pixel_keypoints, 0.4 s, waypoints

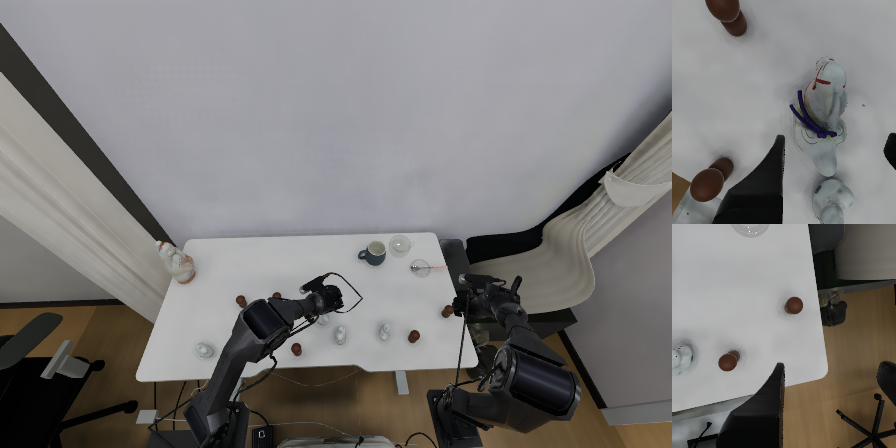R 422 270 846, 13 41 90, 99 4 -16, 80. L -58 299 979, -20 38 90, 83 -42 36, 84. Camera 1057, 1 -63 -78

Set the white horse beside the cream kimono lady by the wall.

R648620500 L486620564492615555472635560
